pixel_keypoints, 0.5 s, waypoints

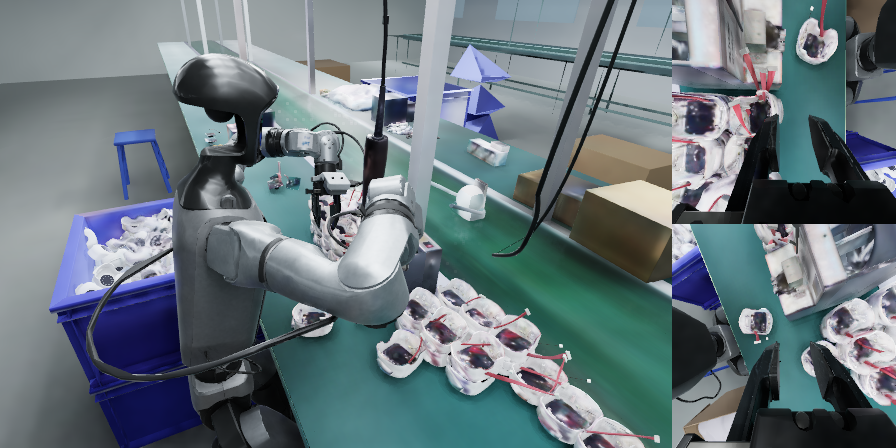R 63 88 680, -14 52 84, 99 12 9, 32. L -21 -2 875, 2 100 6, -94 4 -35, 31. Camera 583, 0 -87 -50

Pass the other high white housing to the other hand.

R553527501521575500548580500 L496414512488494517509491528
